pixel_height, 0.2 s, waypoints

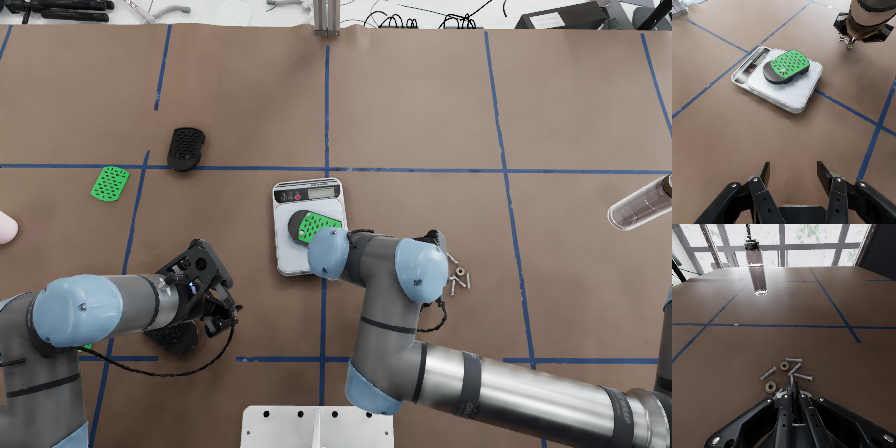R 214 771 163, 71 71 3, 4 0 -100, 7. L -192 730 124, 30 93 22, 59 0 -81, 71. Camera 786, 1 94 33, 100 -1 0

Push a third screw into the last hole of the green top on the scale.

R440276024500500499493 L227293056500500500499
